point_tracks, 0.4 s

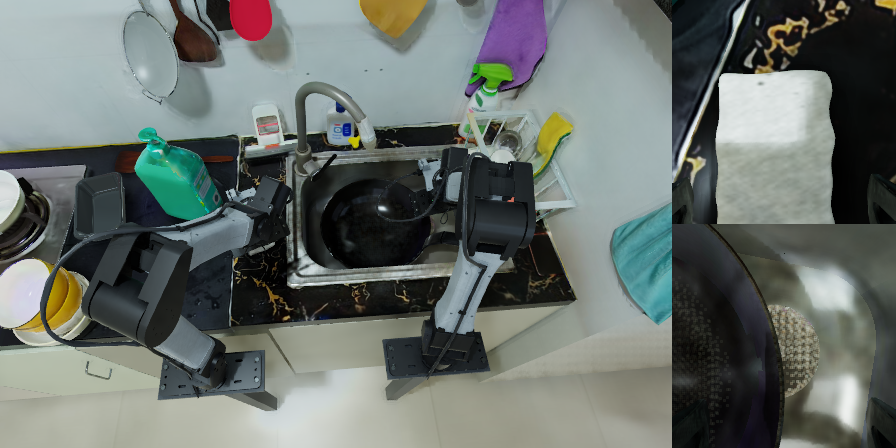R 249 -56 1028, -2 5 100, 96 -26 4, 78. L -187 22 918, -22 7 97, 89 -39 23, 86. Camera 1021, -1 -49 -87
0: (443.6, 197.5, 0.909)
1: (412.4, 207.8, 1.027)
2: (447.5, 198.2, 1.030)
10: (258.1, 230.9, 0.802)
11: (277.6, 224.6, 0.930)
12: (235.6, 242.4, 0.906)

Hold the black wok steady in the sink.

0: (443.5, 197.5, 0.909)
1: (412.3, 207.8, 1.027)
2: (447.6, 198.2, 1.030)
10: (257.6, 234.0, 0.819)
11: (277.5, 228.0, 0.947)
12: (236.1, 245.4, 0.924)
